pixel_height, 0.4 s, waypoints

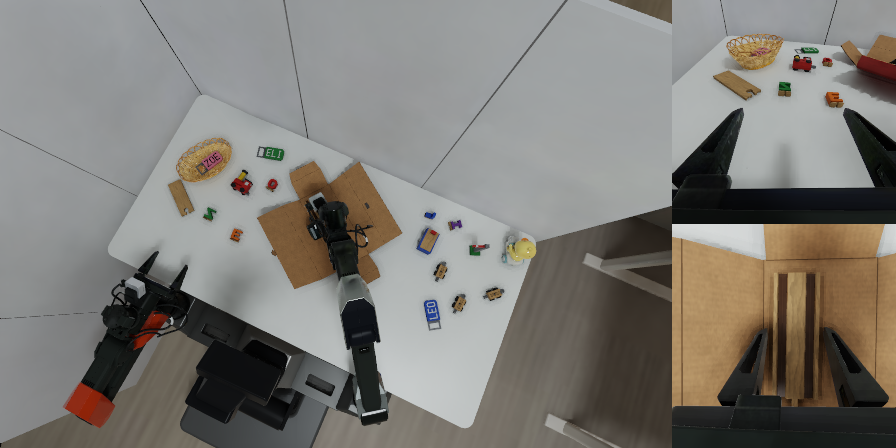R -51 1086 256, -33 76 56, 87 3 49, 51. L -464 1008 102, 41 13 90, 91 -8 -41, 92. Camera 1103, 0 98 20, 100 0 0

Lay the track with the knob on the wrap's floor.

R320215017500500500500 L170261097498500500498
